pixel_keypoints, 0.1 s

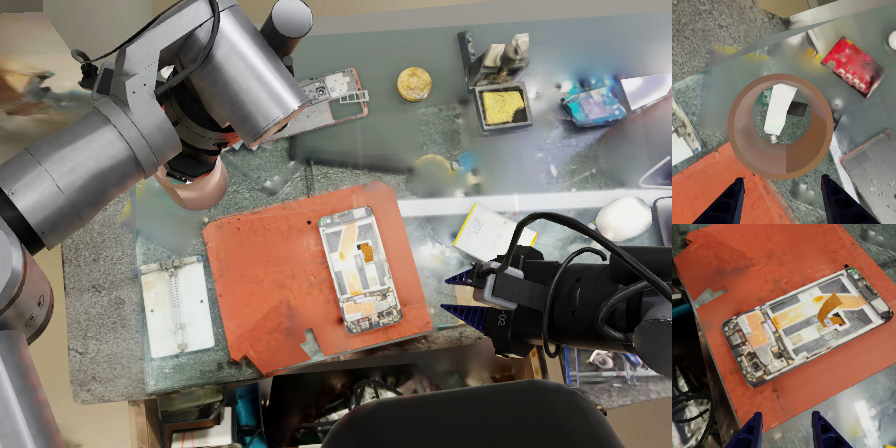R 134 82 1006, -76 -1 65, 20 -96 21, 28. L -164 -92 962, -33 12 94, 27 -94 21, 44. Camera 1090, 0 -22 -97

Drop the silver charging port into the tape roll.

R706615500610631501617578500 L376336489364332490345416490
